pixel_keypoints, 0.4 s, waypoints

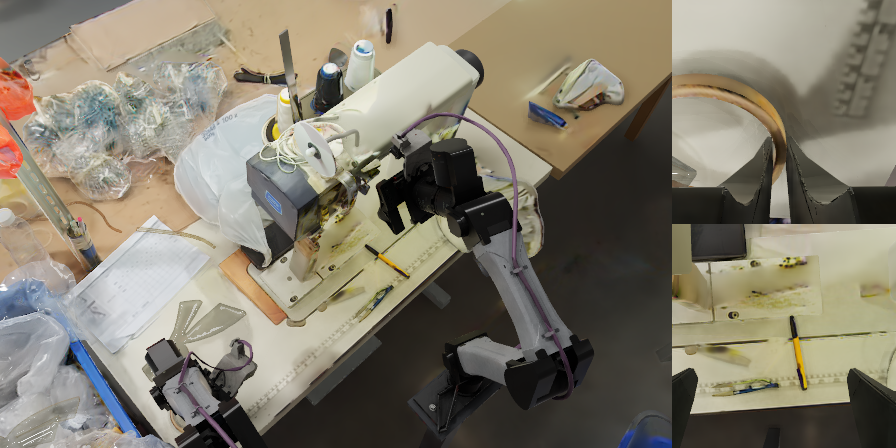R 116 -43 1159, -53 -23 82, 78 -52 35, 87. L -247 382 1230, 16 37 91, 76 54 -36, 7. Camera 1255, 0 -55 -84

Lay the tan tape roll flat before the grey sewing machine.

R606486500 L407736483429753486422743484
